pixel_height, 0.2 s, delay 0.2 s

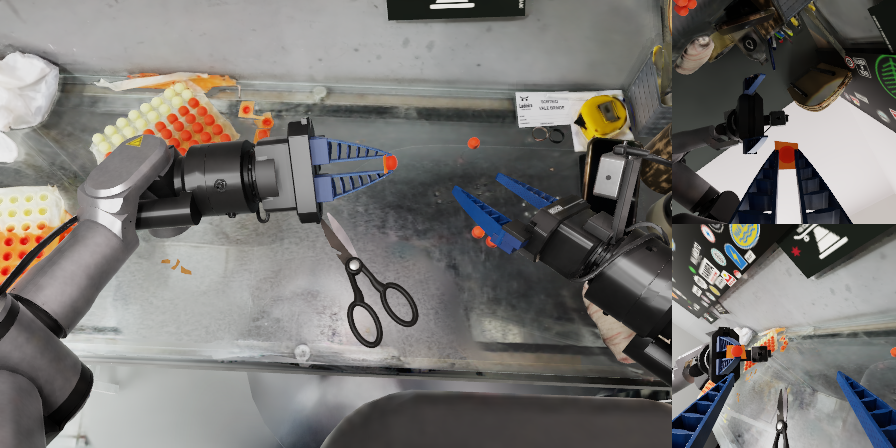R 174 610 271, -69 25 68, 66 61 44, 101. L 52 592 294, 99 -13 3, -10 -56 82, 15. Camera 791, 0 94 35, 100 0 0

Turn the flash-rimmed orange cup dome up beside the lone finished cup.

R418164213492484532500 L381164199500500500495
